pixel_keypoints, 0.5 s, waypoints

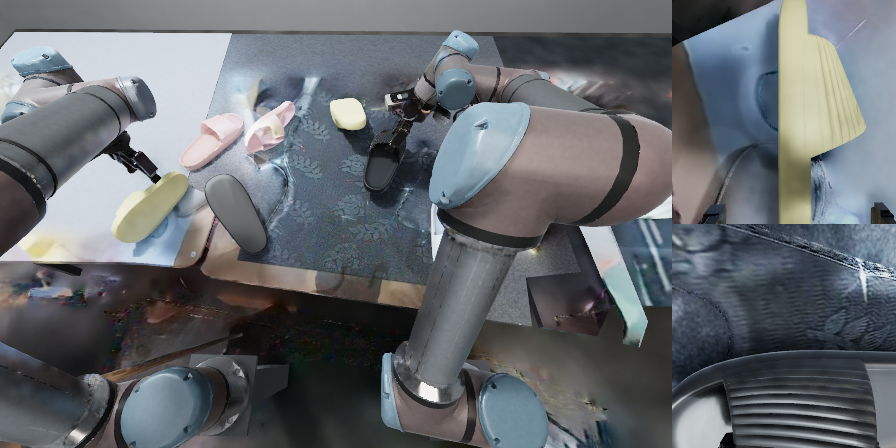R 174 -254 871, -38 50 78, -33 72 -62, 72. L -526 -133 768, 7 54 84, -89 -35 30, 88. Camera 764, 0 -44 -90

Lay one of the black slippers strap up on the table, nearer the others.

R548363470530405452531421476 L280378500299420500325437500
